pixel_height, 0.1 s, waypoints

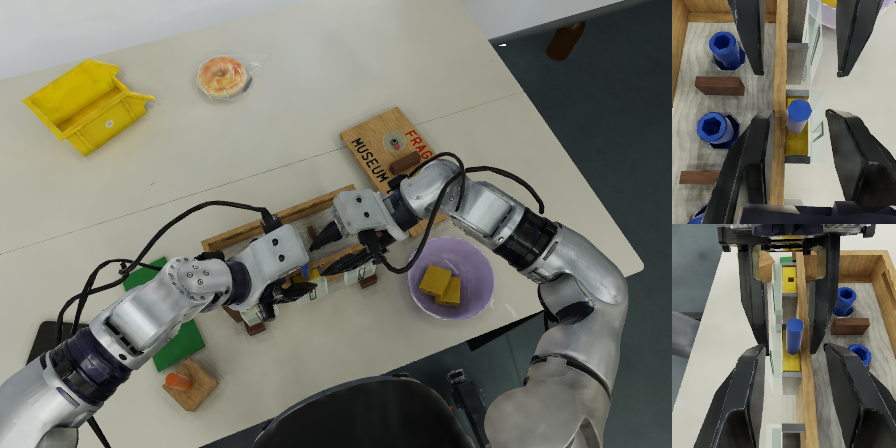R -16 529 196, -80 49 -34, -40 0 92, 34. L -42 558 183, 67 68 29, 39 1 -92, 29. Camera 688, 0 91 42, 100 0 0

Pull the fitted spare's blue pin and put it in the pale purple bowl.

R319262155501501500501 L300276133502500497501
